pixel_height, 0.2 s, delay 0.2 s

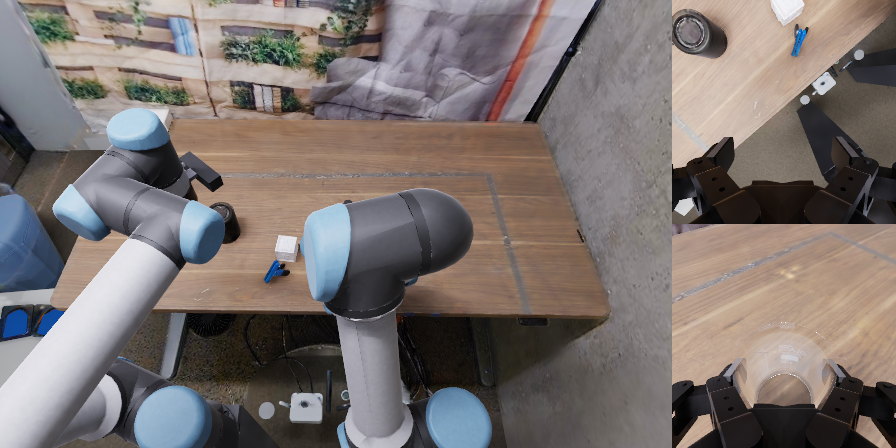R 100 933 631, 50 64 58, 76 -1 -65, 66. L -286 698 454, 2 100 0, 74 -1 -67, 85. Camera 1010, 0 82 57, 100 0 0

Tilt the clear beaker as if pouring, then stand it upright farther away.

R373230074501500500460
